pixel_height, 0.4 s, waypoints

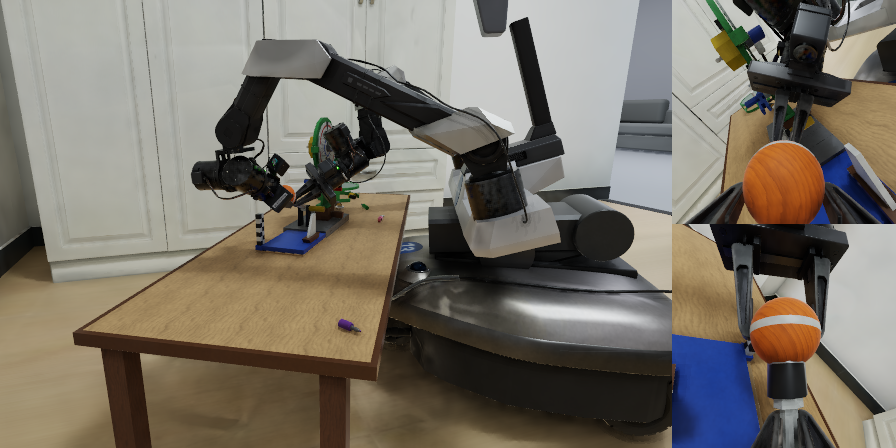R -95 203 1009, -81 50 -31, -58 -64 50, 11. L -123 184 948, 28 43 86, 73 48 -48, 50. Camera 600, 0 25 97, 100 0 0

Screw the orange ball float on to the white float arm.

R296201396500500500489 L282197417506508516495
